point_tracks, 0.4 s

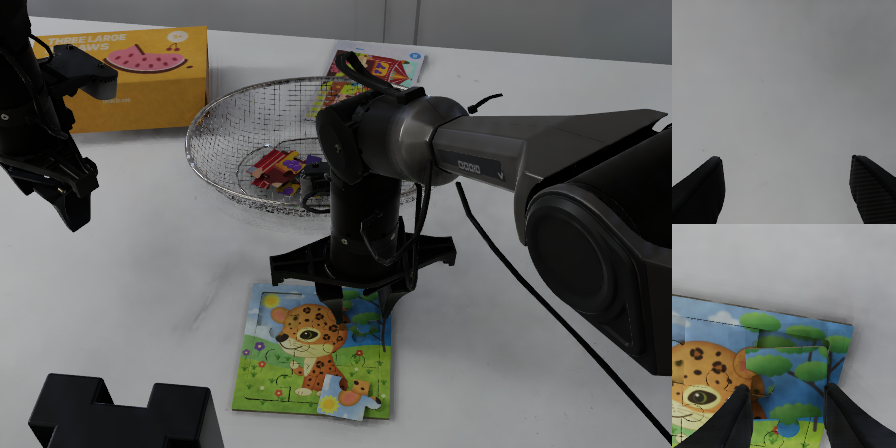R 24 79 717, 0 66 75, 99 -10 9, 39. L -273 -26 720, 0 68 73, 76 48 -44, 69. Camera 616, 0 -67 -74
0: (364.6, 222.6, 0.628)
1: (330.8, 308.7, 0.715)
2: (390.9, 301.9, 0.720)
10: (14.6, 98.1, 0.632)
11: (82.1, 219.2, 0.701)
12: (27.9, 176.9, 0.740)

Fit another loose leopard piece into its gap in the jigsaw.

0: (363.2, 226.0, 0.633)
1: (331.7, 307.4, 0.723)
2: (387.2, 309.8, 0.721)
10: (14.9, 98.3, 0.632)
11: (82.7, 219.6, 0.701)
12: (27.9, 176.9, 0.740)
